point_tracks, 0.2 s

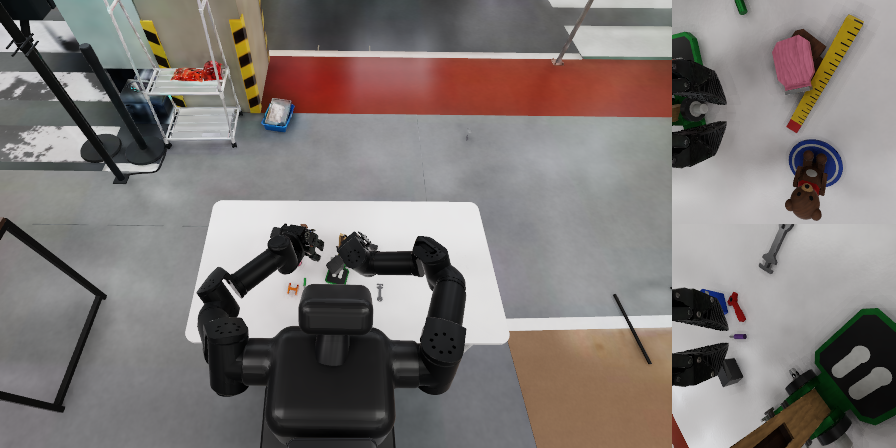R 149 133 1493, 40 25 88, -53 -72 45, 16. L -61 118 1519, 32 34 88, 27 -93 26, 21. Camera 1384, 1 -54 -84
0: (363.3, 251.7, 1.388)
1: (376.0, 260.8, 1.485)
2: (370.8, 254.0, 1.501)
10: (309.4, 244.3, 1.413)
11: (322.3, 248.3, 1.524)
12: (319.4, 258.0, 1.513)

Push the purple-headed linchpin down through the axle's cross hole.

0: (363.3, 252.7, 1.396)
1: (376.2, 261.5, 1.493)
2: (371.2, 254.9, 1.509)
10: (309.4, 244.4, 1.413)
11: (322.4, 248.2, 1.524)
12: (319.4, 258.1, 1.513)
